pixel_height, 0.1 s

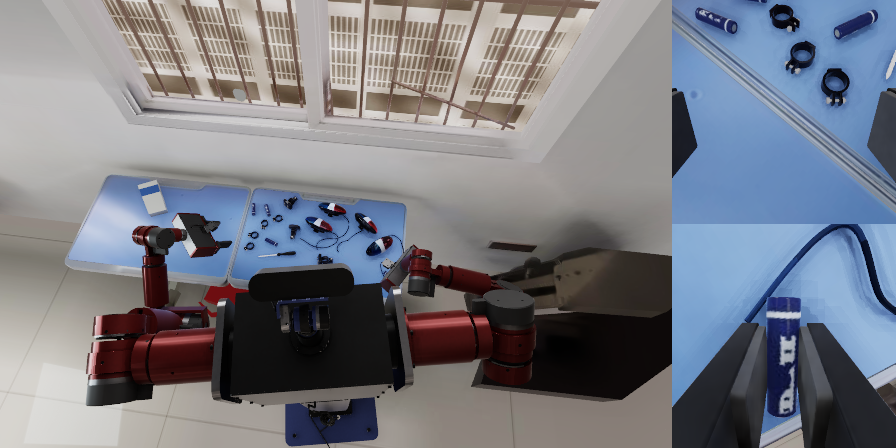R 174 1243 465, -19 97 15, 63 0 77, 13. L -407 1174 591, 54 75 39, 55 3 -83, 78. Camera 1267, -1 88 47, 100 1 0

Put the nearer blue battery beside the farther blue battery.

R388271046501500501487 L221234093500500500499
